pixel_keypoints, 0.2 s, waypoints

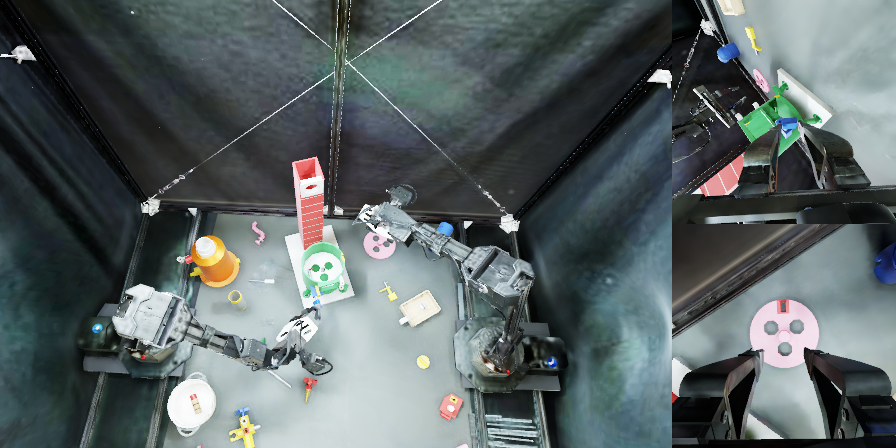R 141 27 1247, 10 23 97, 83 51 -21, 34. L -58 234 1148, 46 -38 80, -61 52 60, 23. Camera 1226, 4 -44 -90

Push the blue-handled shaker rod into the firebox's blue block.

R547500501538505501555521499 L450675540478631509481626506
